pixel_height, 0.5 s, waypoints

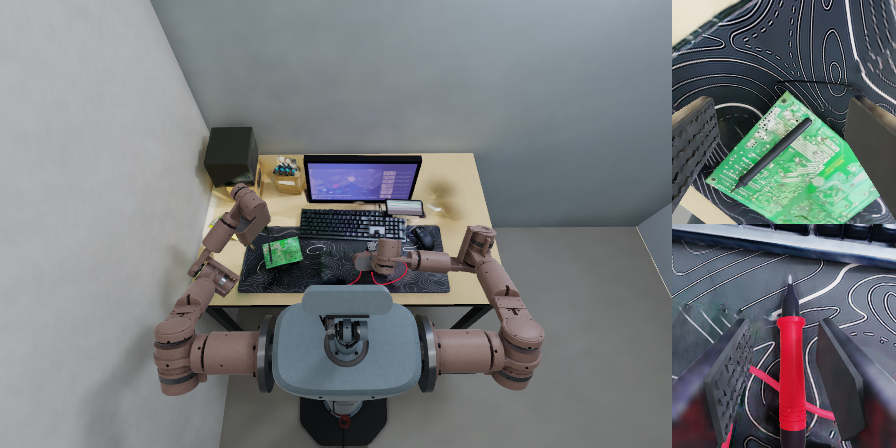R 115 1278 604, -7 83 55, 99 1 11, 35. L -310 1222 640, 0 100 0, 55 0 84, 69. Camera 1321, -1 86 50, 100 1 0

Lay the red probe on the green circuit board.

R368256028500500500465 L261241097500500500501
